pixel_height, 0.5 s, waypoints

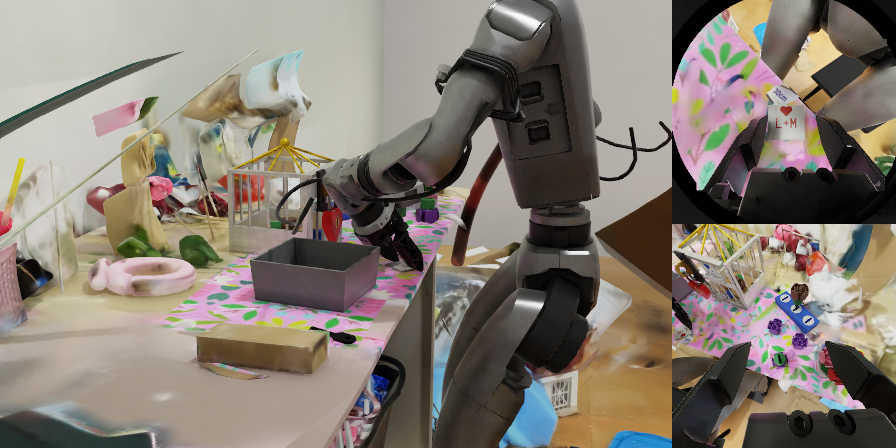R 178 207 1512, -80 60 -8, -9 2 100, 82. L 105 356 1202, 55 77 32, 53 -2 -85, 55. Camera 368, 0 24 97, 100 0 0

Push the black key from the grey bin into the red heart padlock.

R434133161 L412217090509443492495
